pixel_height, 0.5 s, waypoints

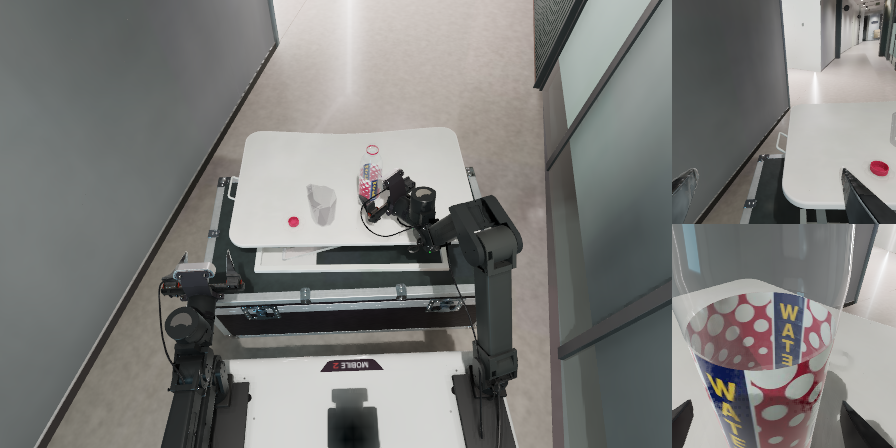R 84 835 671, -65 19 74, 75 0 66, 88. L -310 732 401, -8 -4 100, 99 8 8, 88. Camera 904, -2 83 55, 100 3 0

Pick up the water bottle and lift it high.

R370188061498501500500
